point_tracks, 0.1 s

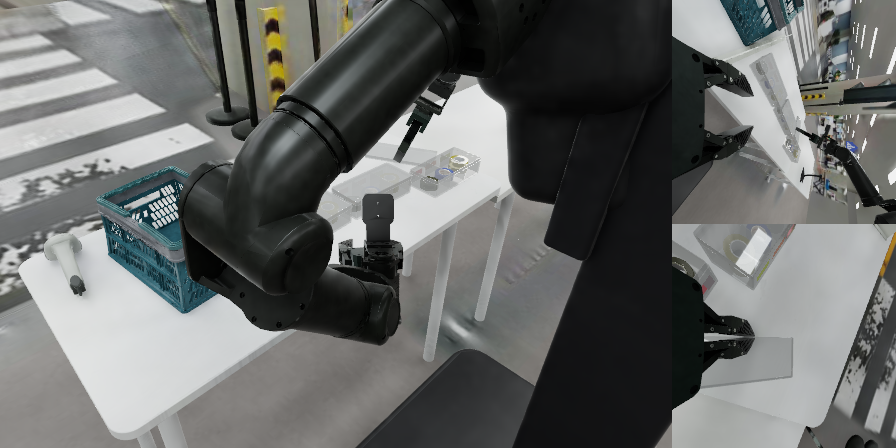R 191 -204 1476, -35 69 64, 34 -54 77, 2. L 64 41 959, -1 -21 98, 100 -1 1, 60. Camera 709, 0 -82 -58
0: (416.8, 124.8, 1.400)
1: (397.9, 158.5, 1.468)
2: (399.6, 155.4, 1.485)
10: (373.6, 262.4, 0.842)
11: (388.5, 244.6, 0.960)
12: (348.2, 245.2, 0.959)

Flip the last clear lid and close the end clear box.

0: (416.9, 122.1, 1.394)
1: (398.0, 155.9, 1.463)
2: (399.5, 153.1, 1.478)
10: (373.6, 262.3, 0.842)
11: (388.6, 244.5, 0.960)
12: (348.2, 245.1, 0.959)
